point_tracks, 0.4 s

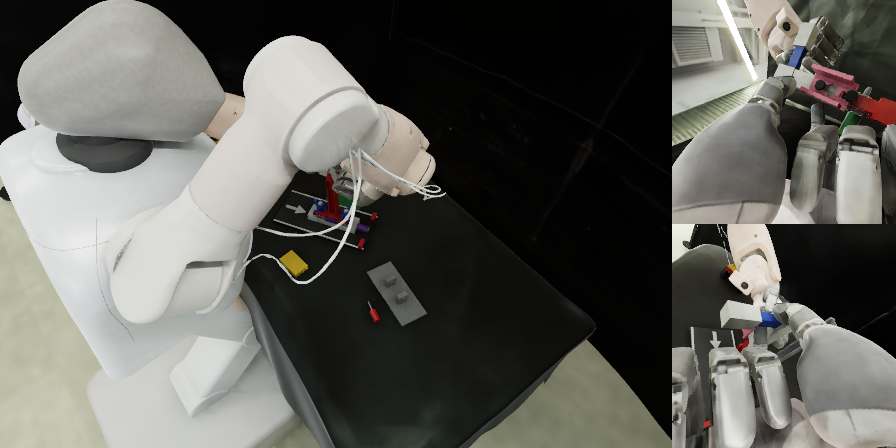R -7 -141 949, -79 -42 46, -5 -70 -71, 18, tips -43 -83 197, -41 -108 195, -22 -78 97, -3 -80 91, 16 -85 80. L -22 -157 1018, 27 44 -86, 82 36 44, 33, tips -45 76 196, -43 118 197, -25 78 97, -3 80 93, 15 86 83. Camera 950, -1 -61 -79
0: (380.3, 178.1, 0.894)
1: (333.3, 164.1, 0.963)
2: (332.3, 149.6, 0.936)
3: (-0.043, -0.083, 0.197)
4: (-0.041, -0.108, 0.195)
5: (-0.022, -0.078, 0.097)
6: (-0.003, -0.080, 0.091)
7: (0.016, -0.085, 0.080)
10: (313.9, 139.5, 1.121)
11: (335.8, 159.3, 1.030)
12: (316.1, 149.0, 1.006)
13: (-0.045, 0.076, 0.196)
14: (-0.043, 0.118, 0.197)
15: (-0.025, 0.078, 0.097)
16: (-0.003, 0.080, 0.093)
17: (0.015, 0.086, 0.083)

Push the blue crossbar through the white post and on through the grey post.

0: (377.7, 177.7, 0.896)
1: (331.1, 164.3, 0.966)
2: (330.0, 148.9, 0.937)
4: (-0.040, -0.108, 0.195)
10: (313.9, 139.5, 1.121)
11: (336.2, 159.4, 1.031)
12: (315.8, 148.7, 1.006)
14: (-0.043, 0.117, 0.196)
